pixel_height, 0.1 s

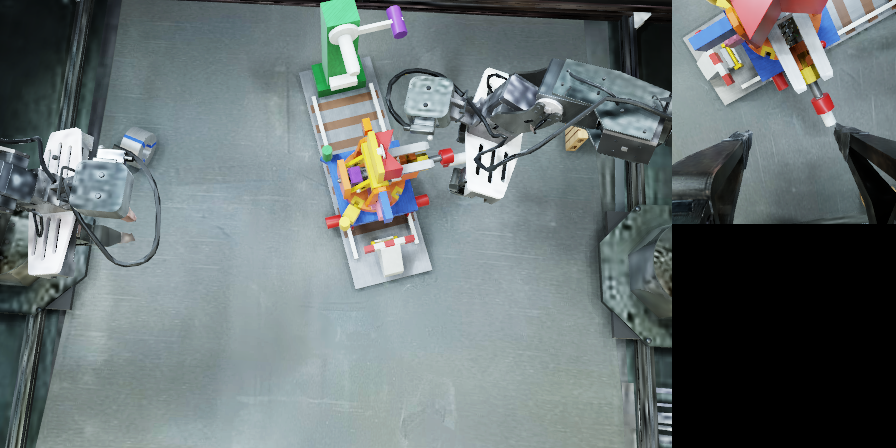R 161 784 277, -27 96 1, 21 5 98, 62. L -237 728 181, 48 87 -4, 4 2 100, 16. Camera 948, 1 97 25, 100 -1 0

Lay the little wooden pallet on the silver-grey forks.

R480174142503518489476 L125227220500500500501
